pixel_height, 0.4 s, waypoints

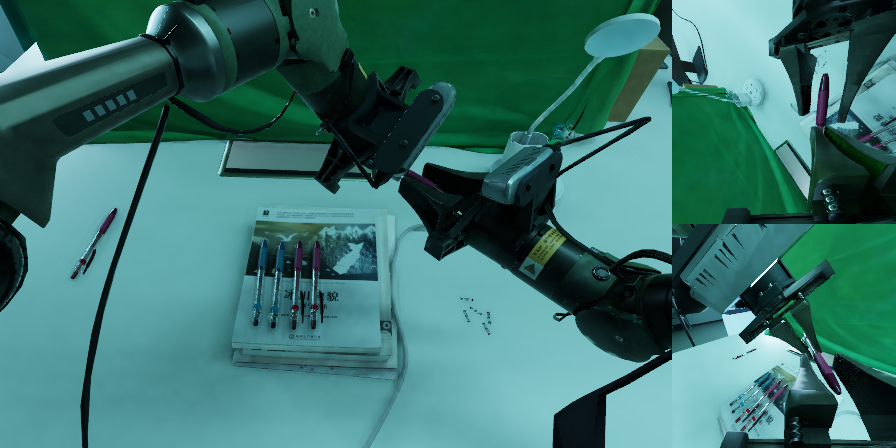R 110 303 351, -68 3 73, 73 7 68, 35. L 81 300 375, 53 81 26, -58 57 -58, 8. Camera 518, 3 73 68, 100 -4 0

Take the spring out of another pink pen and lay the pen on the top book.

R428188212500500499501 L364153211496485499492
